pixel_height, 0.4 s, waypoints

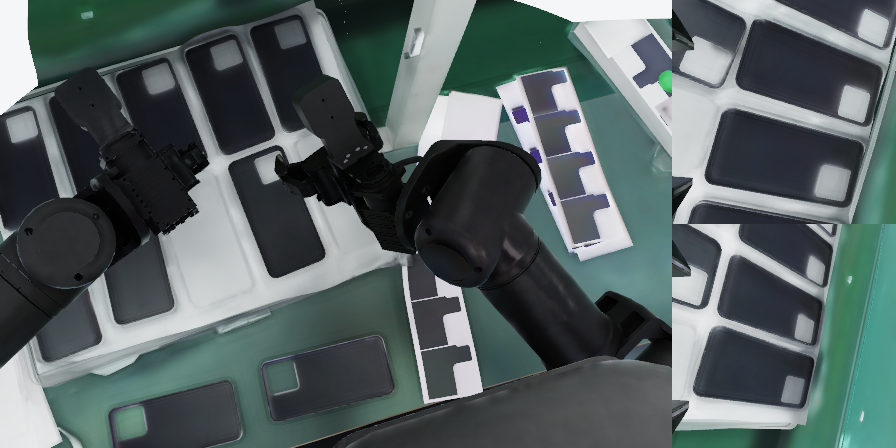R -31 755 285, -41 70 59, 82 -1 58, 89. L -222 759 228, -21 94 28, 79 0 61, 90. Camera 865, 0 97 23, 100 0 0

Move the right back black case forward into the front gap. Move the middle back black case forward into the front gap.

R302083113502533503501 L159122109508529506501
